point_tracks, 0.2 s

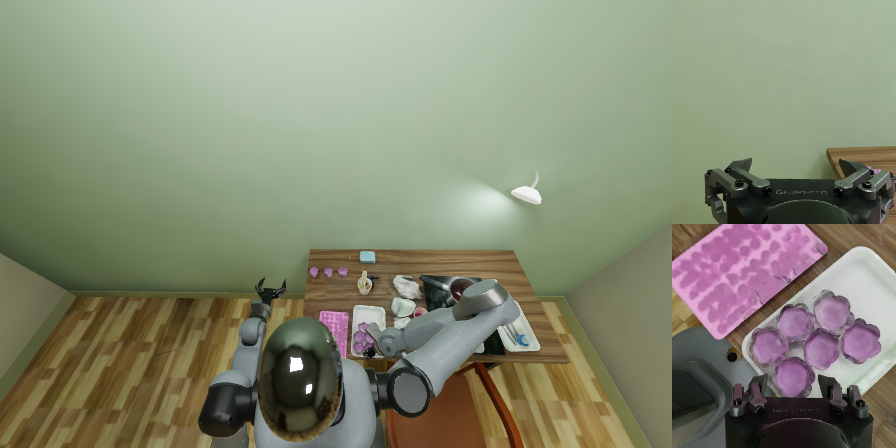R 150 558 1159, -15 48 86, 73 -53 43, 61. L -297 263 1263, 9 -54 84, 100 6 -7, 102. Camera 1289, -3 -65 -76
0: (377.3, 346.7, 1.056)
1: (363.3, 355.6, 1.142)
2: (375.5, 342.2, 1.177)
10: (267.4, 297.0, 1.162)
11: (287.4, 278.8, 1.258)
12: (262.9, 277.0, 1.267)

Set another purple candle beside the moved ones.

0: (377.1, 346.3, 1.059)
1: (366.0, 352.1, 1.153)
2: (372.7, 344.8, 1.172)
